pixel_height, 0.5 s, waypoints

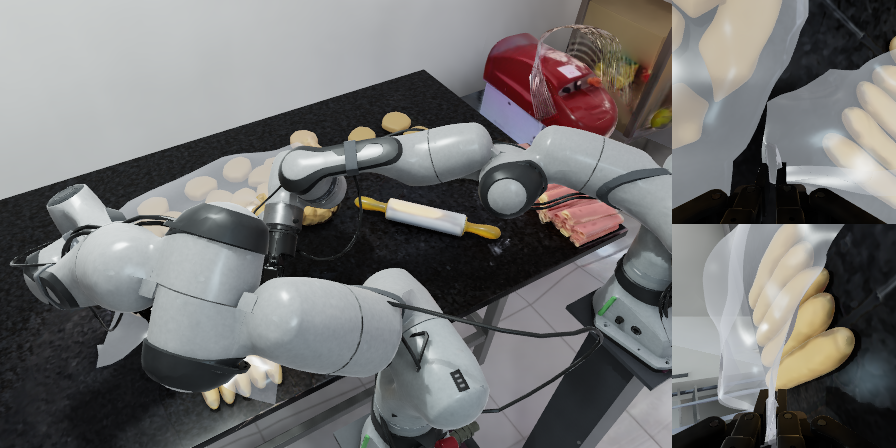R -139 983 708, -11 50 -86, 4 87 50, 10. L -378 993 680, 26 96 -9, 88 -27 -40, 9. Camera 1057, 0 72 70, 100 0 0

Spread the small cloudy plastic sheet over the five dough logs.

R269312056504502497490 L155323059498499501491
